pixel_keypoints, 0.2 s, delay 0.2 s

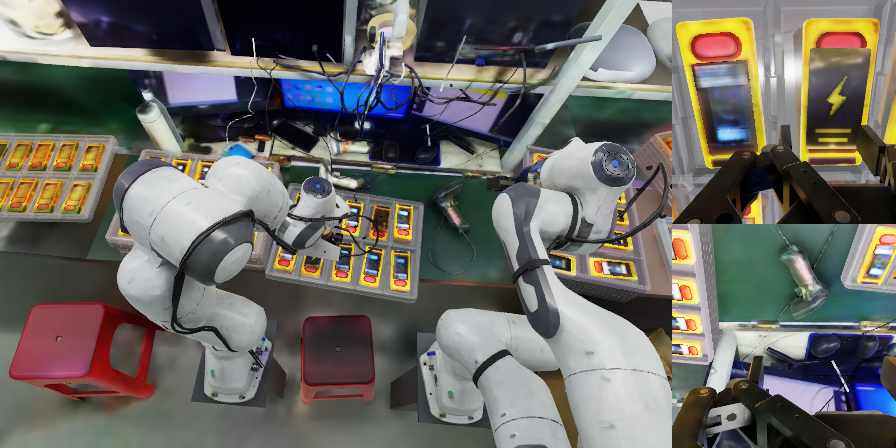R 415 -83 911, 1 2 100, -100 -6 1, 88. L -52 70 1189, -2 46 89, -98 -17 7, 54. Camera 1152, 2 -47 -88

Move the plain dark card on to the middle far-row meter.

L504490501489514501515522500
